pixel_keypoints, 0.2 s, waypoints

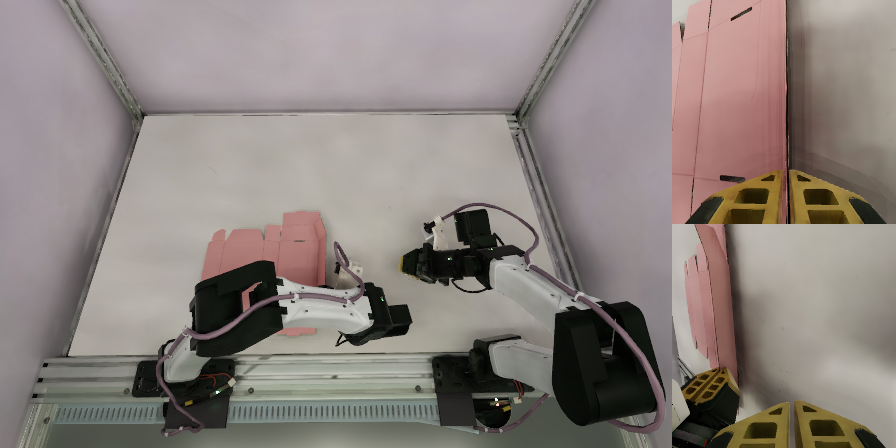R 147 98 845, -75 14 65, 65 37 66, 0. L -28 155 851, -38 -19 91, 87 27 42, 1. Camera 852, 0 -49 -87

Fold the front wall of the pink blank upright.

R616559500 L508632505490600503483599506
